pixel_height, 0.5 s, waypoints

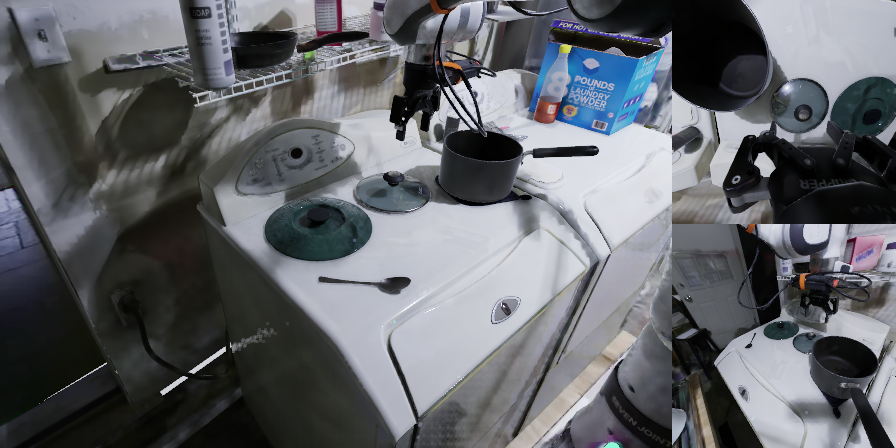R 177 404 917, -3 100 -1, -73 -3 -68, 88. Camera 561, 0 58 81, 100 0 0

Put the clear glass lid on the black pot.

R397156108501501496499
